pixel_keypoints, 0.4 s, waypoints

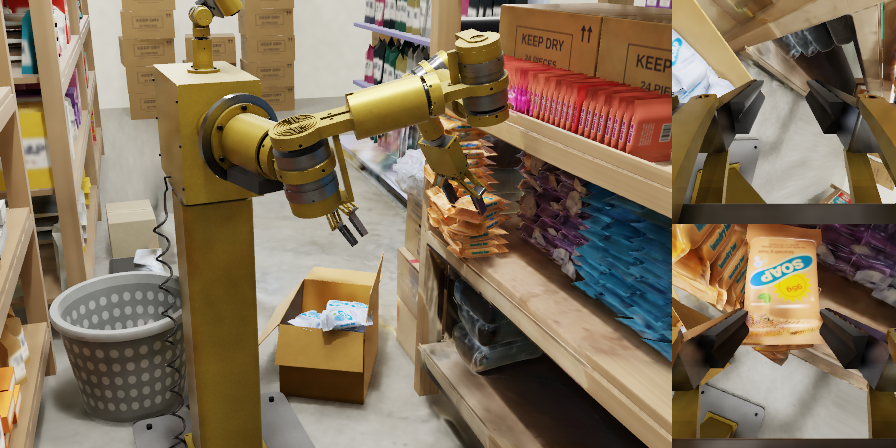R 317 -41 1727, 43 64 64, 67 24 -70, 67. L 64 38 2084, 58 79 -16, 47 -50 -73, 44. Camera 687, 0 -94 -34

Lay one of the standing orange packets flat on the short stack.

R615423501618470499645481502 L498471499528511497516529501
